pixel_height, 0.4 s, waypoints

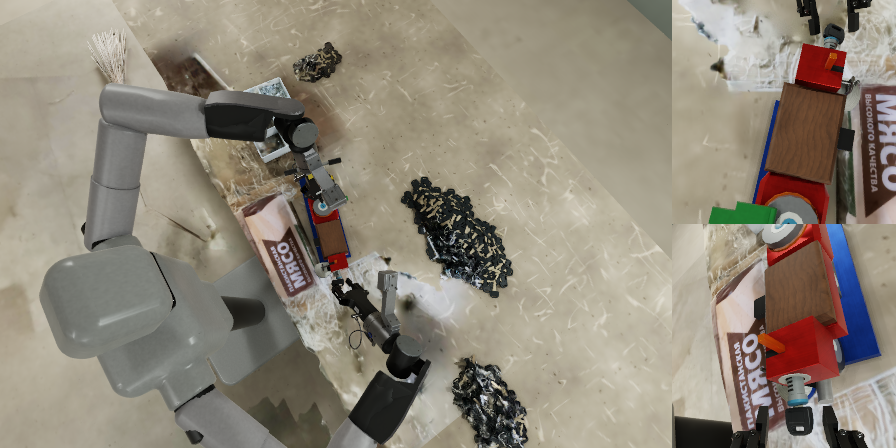R 27 922 62, -52 57 64, 81 57 14, 41. L -30 866 291, 17 94 -28, -87 1 -50, 0. Camera 1046, 1 97 24, 100 -1 0

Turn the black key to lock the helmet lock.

R342285113505516553501 L322199180
